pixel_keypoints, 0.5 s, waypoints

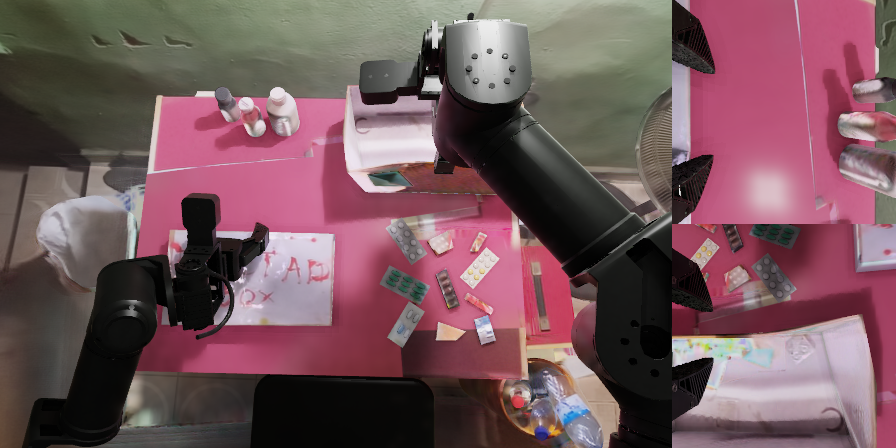R 170 -116 752, 8 32 94, 6 -95 32, 44. L -187 0 872, 4 -40 91, 100 5 -3, 75. Camera 873, -1 -22 -98

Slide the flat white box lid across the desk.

R615334500603419501603371499 L376615480420566483374559483
